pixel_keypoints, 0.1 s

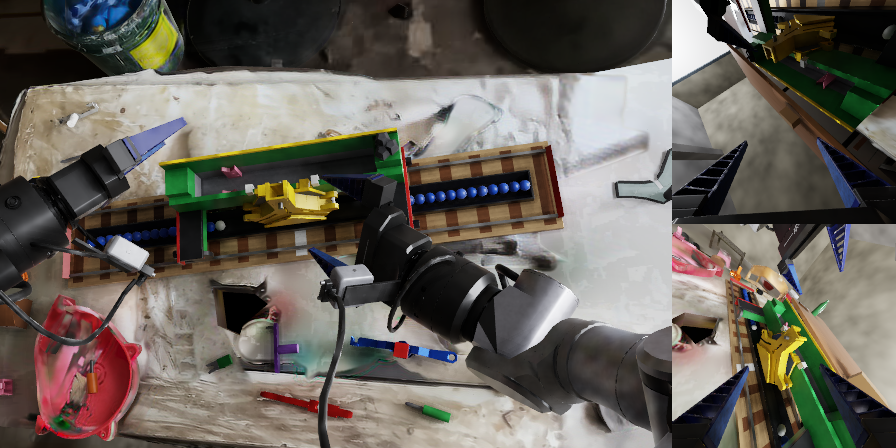R -19 -8 804, -78 -40 48, 16 -87 -47, 103. L -197 -102 750, 74 -51 44, -46 10 88, 103. Camera 855, -17 -26 -95

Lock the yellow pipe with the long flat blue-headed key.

R563551500478554501493422499 L242442504324392506338328506
